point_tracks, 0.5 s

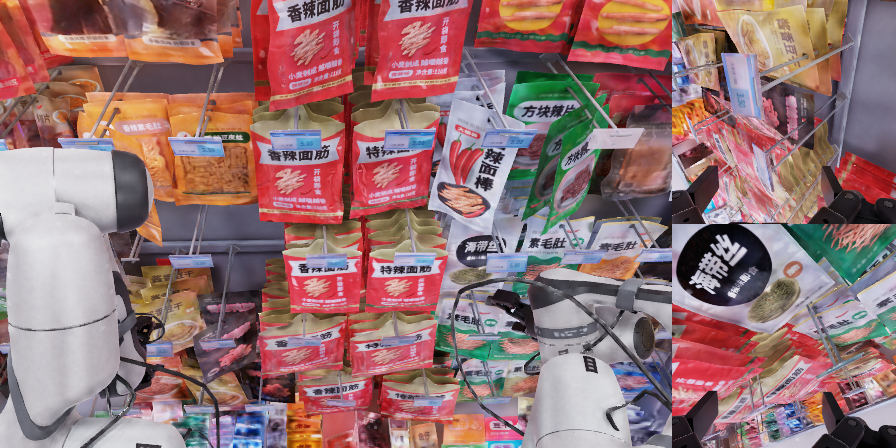R 358 194 1230, -40 3 92, 71 65 28, 88. L -388 268 1254, 33 -5 94, 3 -100 -7, 88. Camera 2076, 1 -70 -72
0: (540.8, 319.9, 1.120)
1: (484.9, 297.8, 1.215)
2: (516.1, 327.9, 1.245)
10: (123.7, 360.2, 1.141)
11: (161.1, 321.0, 1.250)
12: (160.7, 369.0, 1.258)

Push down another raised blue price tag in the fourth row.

0: (554.5, 306.9, 1.053)
1: (500.9, 282.6, 1.160)
2: (529.3, 324.1, 1.173)
10: (127.5, 394.8, 1.207)
11: (154.9, 350.5, 1.316)
12: (158.9, 394.8, 1.330)
